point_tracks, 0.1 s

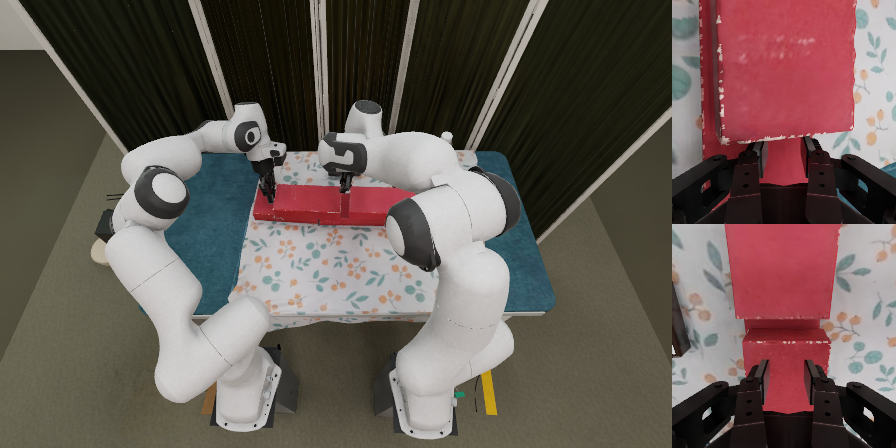R 25 -131 1163, -17 51 84, -5 85 -53, 31. L -231 -99 1254, 14 83 53, -5 54 -84, 29. Camera 1103, 0 -52 -85
0: (351.0, 160.8, 1.062)
1: (343.7, 178.7, 1.176)
2: (343.1, 190.7, 1.150)
10: (263.4, 165.8, 1.190)
11: (270.3, 199.9, 1.234)
12: (273.1, 193.3, 1.275)

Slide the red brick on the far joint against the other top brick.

0: (349.9, 159.3, 1.064)
1: (342.7, 177.6, 1.178)
2: (342.2, 189.5, 1.151)
10: (267.9, 166.6, 1.189)
11: (275.1, 200.7, 1.232)
12: (277.7, 194.2, 1.273)
